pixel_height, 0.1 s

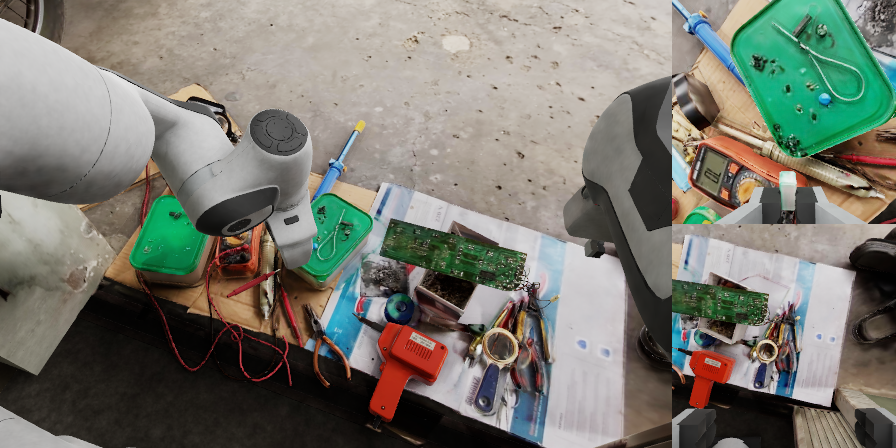R 344 469 268, -3 100 0, 98 3 -18, 78. L -103 680 453, -13 97 19, 38 23 -90, 8. Camera 840, 0 83 55, 100 0 0

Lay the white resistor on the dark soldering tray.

R637255370 L294230165505492495496
